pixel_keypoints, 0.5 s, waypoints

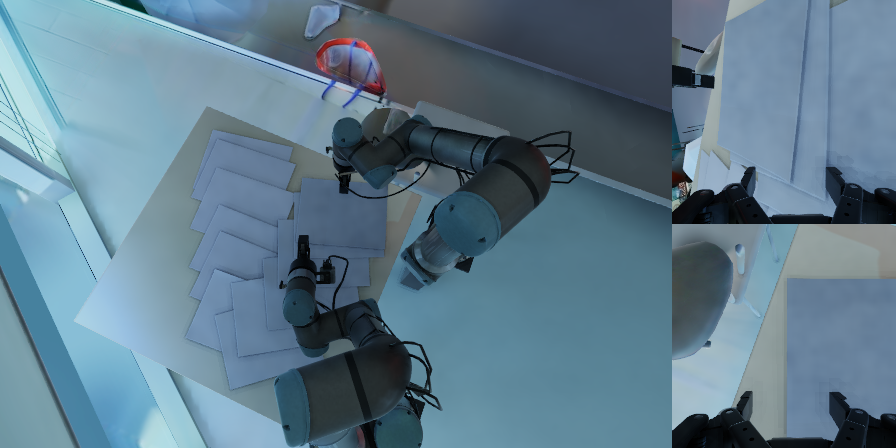R 28 -146 1420, 0 27 96, -8 96 -27, 79. L -91 76 1344, -1 -41 91, 1 91 41, 74. Camera 1373, 0 -27 -96

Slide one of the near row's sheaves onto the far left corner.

R509409504509423499508442509 L467569504470544494470533514
